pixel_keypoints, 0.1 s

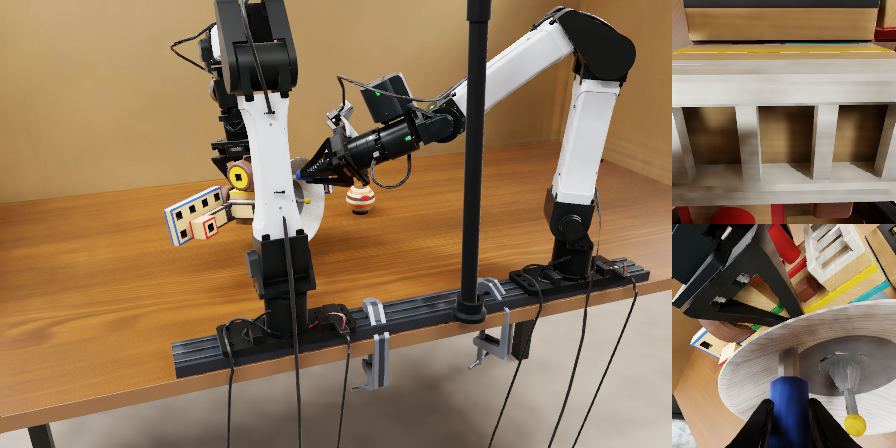R -46 -85 1027, -88 34 34, 46 41 79, 17. L -152 -71 1082, 17 94 30, 85 2 -52, 63. Camera 517, -1 -92 -40

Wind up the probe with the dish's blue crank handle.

R532418483468461486474468473 L406345500432440512414442492
